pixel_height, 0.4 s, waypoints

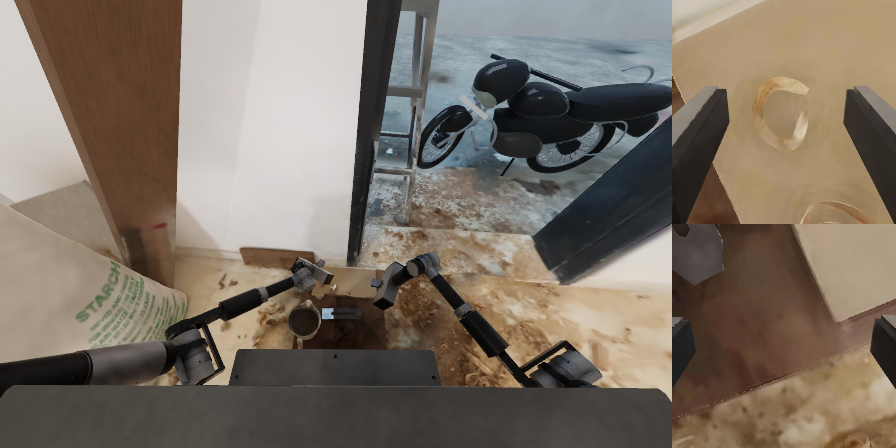R 165 880 360, -23 97 12, 43 -1 90, 60. L -59 957 496, 23 89 40, 86 0 -51, 38. Base. Camera 1020, 0 77 63, 100 0 0

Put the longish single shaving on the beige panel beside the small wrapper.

R376294140500500500499 L314276090498520503507
